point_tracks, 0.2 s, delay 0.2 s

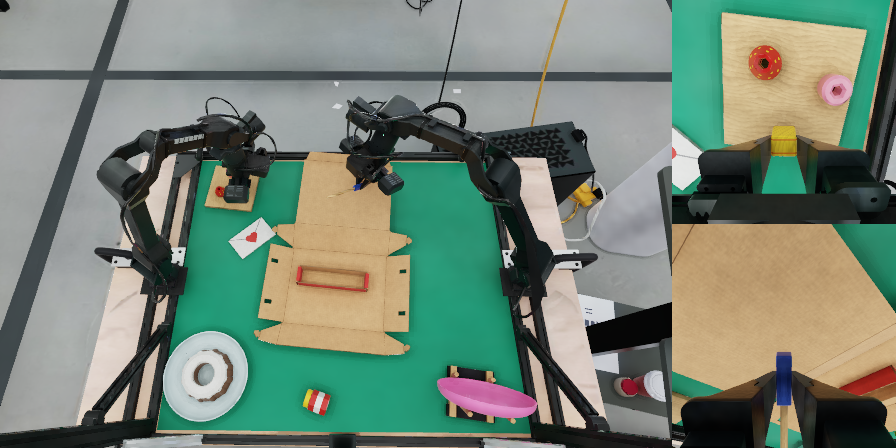R 66 -105 1029, -32 61 72, 63 71 -32, 11. L -258 -115 1116, 1 40 92, 2 -92 40, 22. Camera 1012, -1 -40 -91
0: (379.4, 149.6, 0.942)
1: (357.3, 180.0, 1.034)
2: (365.1, 188.0, 1.024)
10: (234.6, 160.6, 1.006)
11: (245.8, 177.2, 1.124)
12: (244.2, 190.2, 1.107)

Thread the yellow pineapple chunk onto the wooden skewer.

0: (379.4, 149.6, 0.943)
1: (358.7, 181.5, 1.032)
2: (363.7, 186.6, 1.026)
10: (235.5, 161.7, 1.012)
11: (246.0, 178.8, 1.130)
12: (244.5, 190.6, 1.114)
